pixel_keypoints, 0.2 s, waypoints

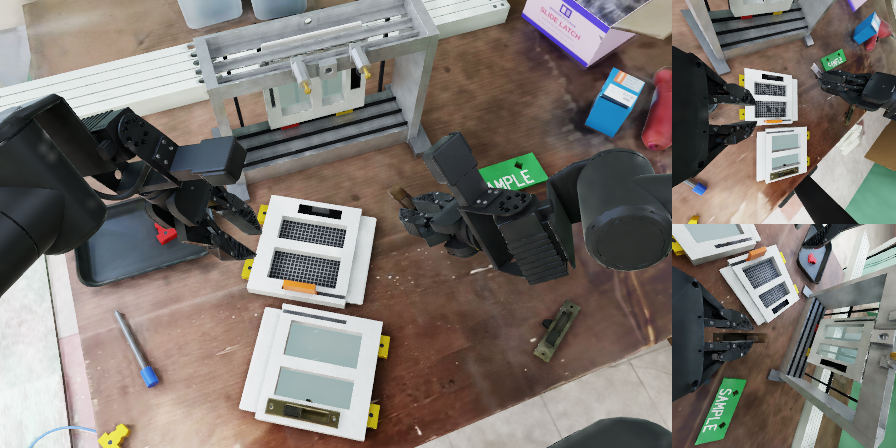R 120 -23 796, -38 -13 91, 75 -62 22, 21. L -122 24 738, 49 46 74, -17 88 -44, 32. Camera 783, 0 -45 -89

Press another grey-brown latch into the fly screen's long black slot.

R610478505556476503564463498 L352461500408553499417499501
